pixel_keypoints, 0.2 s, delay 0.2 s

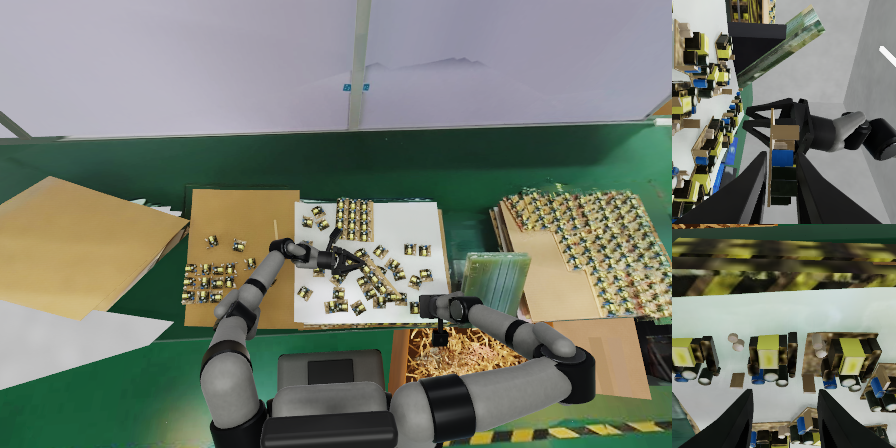R 290 253 1118, -2 18 98, -100 1 -2, 34. L 78 124 1124, 99 10 -5, -1 -43 -90, 16. Camera 1163, 1 -40 -91

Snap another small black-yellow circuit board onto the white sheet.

R592595476589591481570598477 L487553500525557507524561494
